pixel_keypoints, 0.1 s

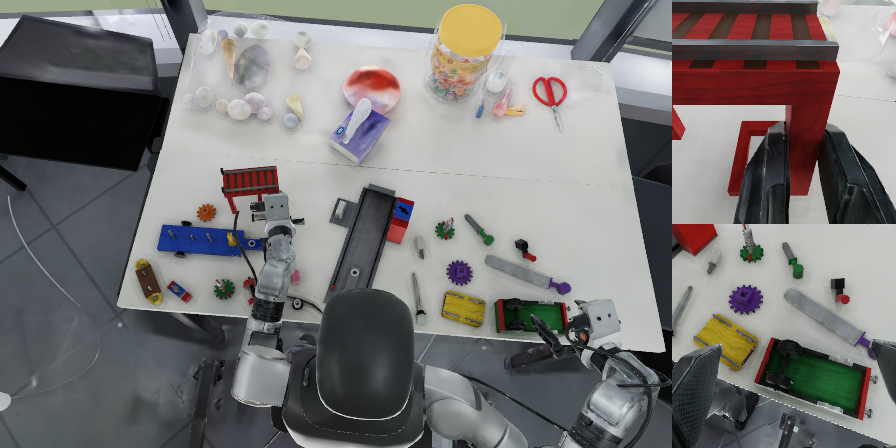R 401 159 818, -25 -46 85, 95 -26 14, 86. L -133 -64 1011, -15 -77 62, 99 -11 11, 14. Camera 993, 2 -39 -92

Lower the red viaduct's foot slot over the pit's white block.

R770701500694644500745618500 L445519498446455497436456499
